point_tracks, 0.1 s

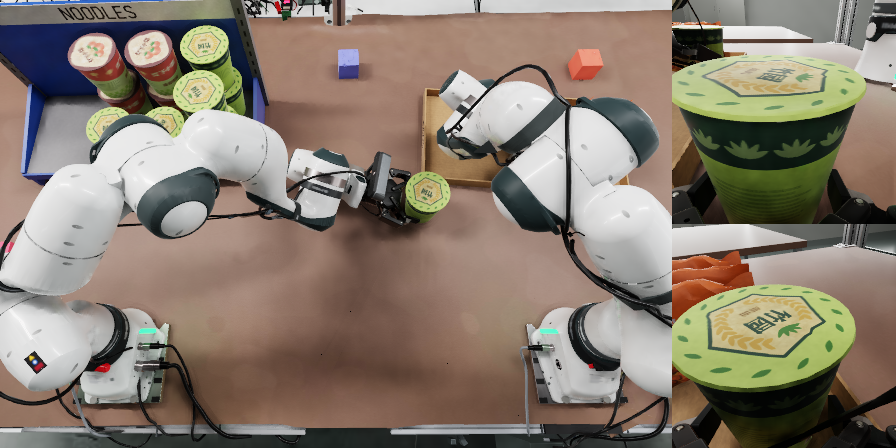R 552 -170 1115, 81 48 33, -39 87 -30, 90. L 221 -47 1085, 93 29 22, -20 91 -35, 90. Camera 1034, -1 -35 -94
0: (512.2, 135.6, 1.076)
1: (547.6, 143.6, 1.131)
2: (537.5, 177.5, 1.098)
10: (379.3, 191.7, 1.059)
11: (418.5, 225.2, 1.066)
12: (424.0, 187.2, 1.104)

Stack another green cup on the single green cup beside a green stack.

0: (512.4, 136.6, 1.088)
1: (548.0, 144.2, 1.142)
2: (538.3, 177.8, 1.109)
10: (380.6, 192.2, 1.065)
11: (419.4, 225.8, 1.071)
12: (425.4, 188.0, 1.109)
